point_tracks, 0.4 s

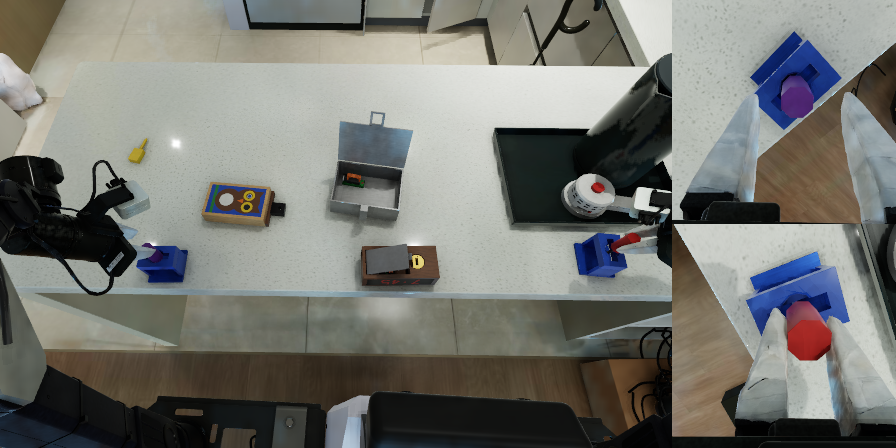R 500 31 646, -31 26 92, 44 -81 38, 19. L -322 31 615, 26 16 95, 71 63 -30, 41. Camera 691, 0 -43 -90
0: (714.5, 224.1, 0.536)
1: (626.6, 251.8, 0.638)
2: (630.0, 232.5, 0.653)
10: (70.4, 233.1, 0.501)
11: (149.3, 255.6, 0.606)
12: (128.2, 231.1, 0.624)

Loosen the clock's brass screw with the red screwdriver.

0: (705.2, 227.1, 0.548)
1: (621.3, 249.7, 0.654)
2: (622.9, 240.2, 0.661)
10: (70.4, 233.1, 0.501)
11: (149.4, 255.7, 0.606)
12: (128.1, 231.1, 0.624)
